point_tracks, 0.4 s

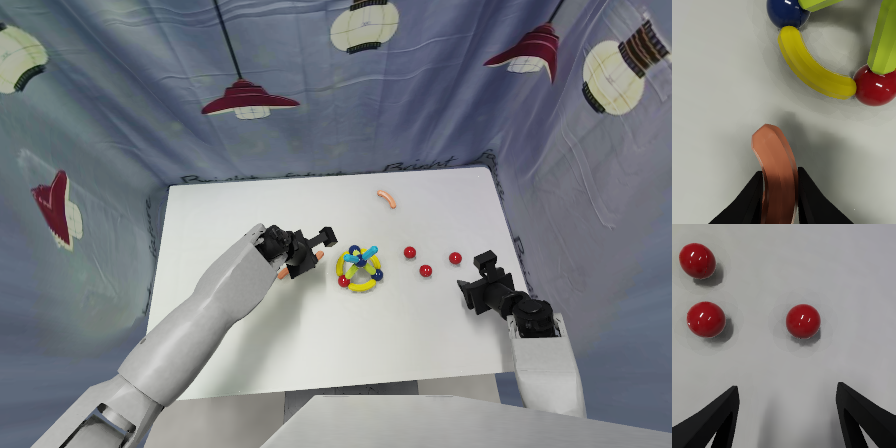R 339 137 833, -19 -24 95, 92 -38 9, 60. L -65 93 870, 34 25 90, 38 85 -38, 21. Base. Head 0 65. Camera 897, 0 -41 -91
0: (503.4, 300.8, 0.718)
1: (457.2, 285.1, 0.829)
2: (485.3, 272.5, 0.836)
10: (289.7, 251.5, 0.762)
11: (314.0, 266.6, 0.862)
12: (308.6, 252.6, 0.878)
base: (0.000, 0.000, 0.000)
head: (0.000, 1.143)

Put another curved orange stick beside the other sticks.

0: (503.5, 300.7, 0.718)
1: (457.1, 285.1, 0.829)
2: (485.4, 272.4, 0.836)
10: (268.0, 280.1, 0.743)
11: (294.9, 291.0, 0.845)
12: (290.4, 278.4, 0.858)
